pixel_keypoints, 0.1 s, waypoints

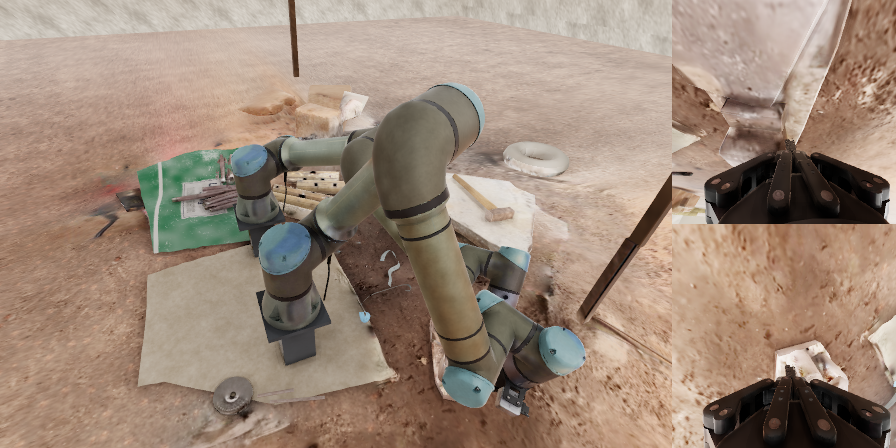R 364 401 857, -11 60 79, -88 -43 21, 0. L 378 377 908, -25 97 3, 94 25 -24, 0. Camera 732, 0 -80 -60

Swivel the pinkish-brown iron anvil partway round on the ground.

R667722501647743501639736502 L654650499647718498636712500
